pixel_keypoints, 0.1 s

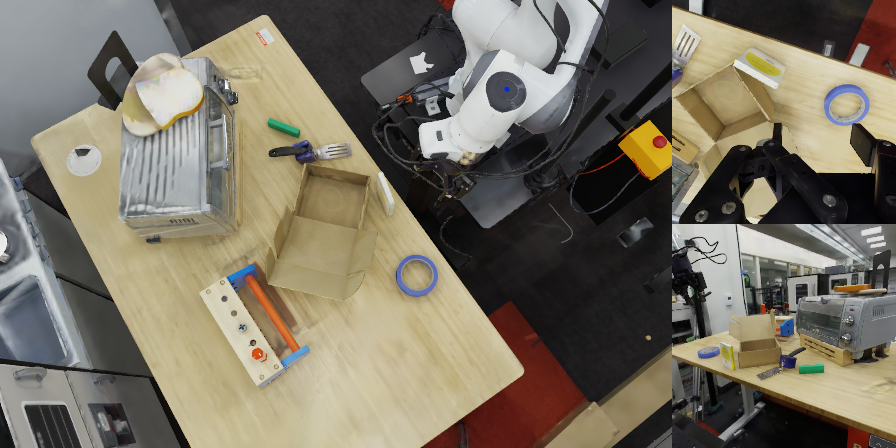R 201 -84 1228, -20 38 90, 75 65 -11, 63. Camera 1414, 0 -31 -95

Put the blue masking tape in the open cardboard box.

R600454545573469544595500543
